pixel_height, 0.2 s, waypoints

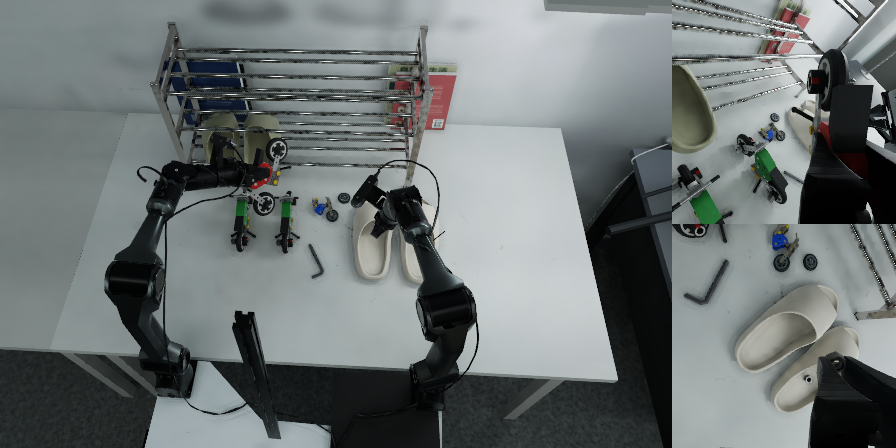R 110 1164 711, -5 91 41, 61 -30 74, 16. L -193 1074 785, 79 45 41, 61 -50 -62, 23. Camera 1351, -1 86 51, 100 1 0

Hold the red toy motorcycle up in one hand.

R379204217514479494484 L271165289506502489477
